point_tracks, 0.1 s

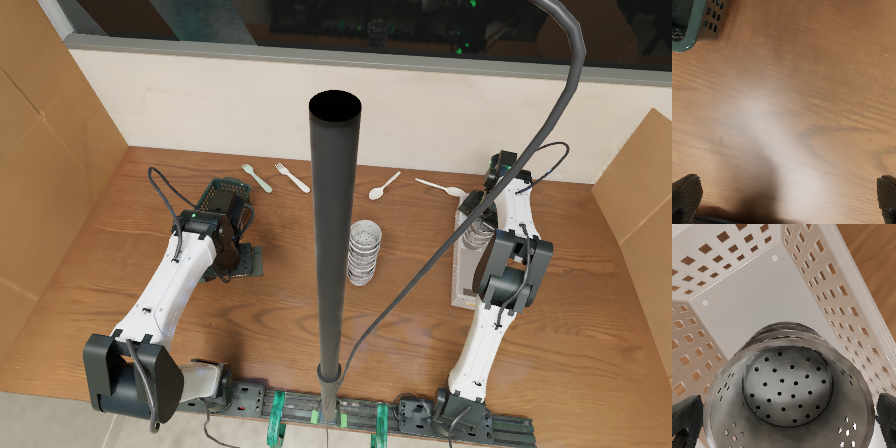R 407 -2 1004, 18 39 90, 73 57 -39, 91. L -230 111 830, -5 42 91, 99 -10 10, 92. Camera 930, 2 -56 -83
0: (493.0, 204.2, 0.896)
1: (466.3, 212.1, 1.026)
2: (501.9, 234.9, 0.983)
10: (222.8, 254.2, 0.722)
11: (259.8, 269.7, 0.836)
12: (209.9, 275.3, 0.825)

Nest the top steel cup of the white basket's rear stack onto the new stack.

0: (493.5, 203.6, 0.892)
1: (466.6, 211.1, 1.022)
2: (502.8, 234.2, 0.979)
10: (222.8, 254.3, 0.722)
11: (259.8, 269.7, 0.836)
12: (209.8, 275.2, 0.825)
